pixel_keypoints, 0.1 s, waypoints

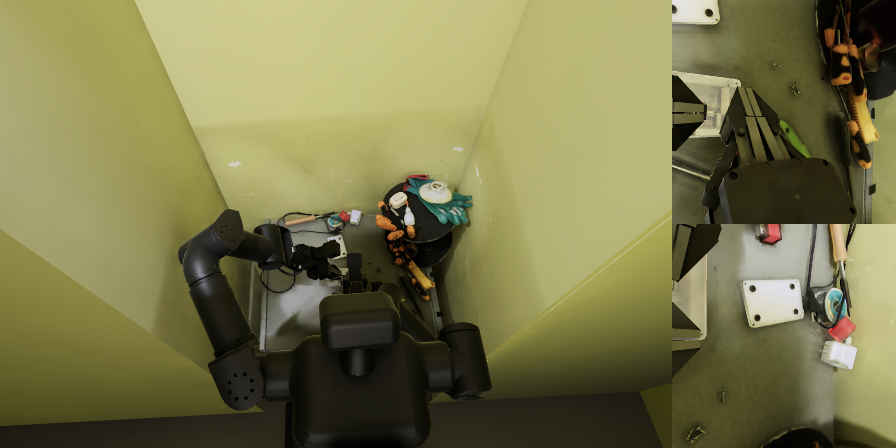R 58 171 1361, -2 -25 97, 100 -5 0, 2. L 1 170 1342, 63 37 68, 7 85 -53, 1. Camera 1303, -2 -53 -85

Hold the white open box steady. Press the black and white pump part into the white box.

R519595501516574500519573500 L477558502500577504500572500
